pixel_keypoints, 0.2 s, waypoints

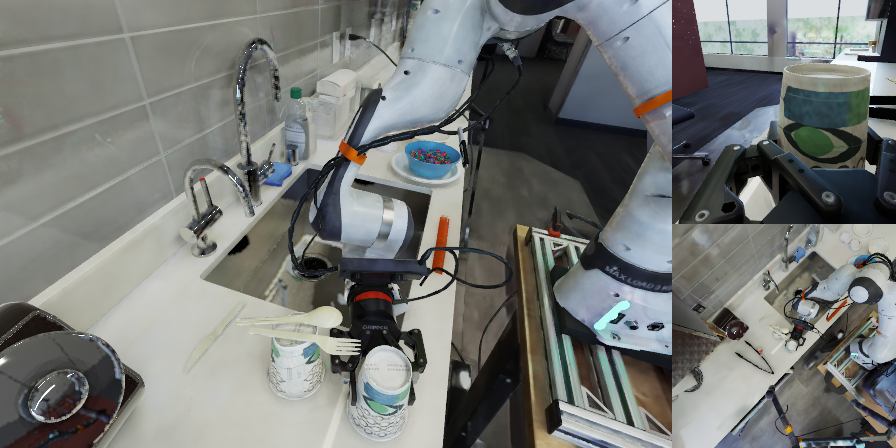R 62 233 433, 3 63 -77, -100 -2 -5, 73. Camera 500, 5 -79 -61

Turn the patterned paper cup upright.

R536640491581754491515757488
